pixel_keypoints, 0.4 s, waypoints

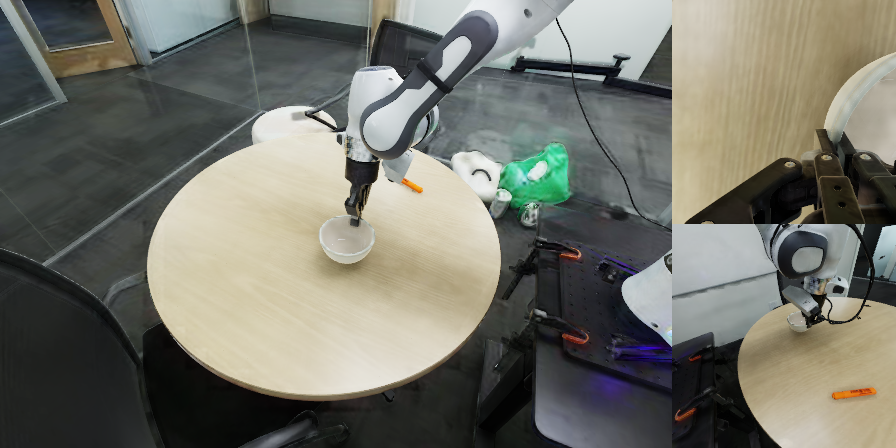R 49 -9 850, -7 83 55, -37 50 -79, 7. Camera 669, -1 -71 -71

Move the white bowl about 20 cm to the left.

R525441491521503490519509497
